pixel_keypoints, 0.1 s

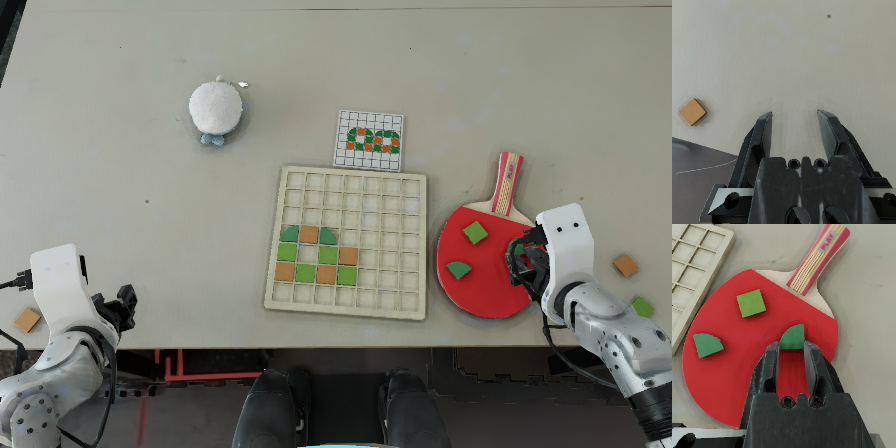R 254 43 680, -19 -37 91, 96 -25 10, 24. L -296 95 647, -18 -31 93, 95 -30 8, 46. Camera 678, 0 -38 -93

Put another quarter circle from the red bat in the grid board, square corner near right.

R692595462637536472658530470 L220690500252604499204654483
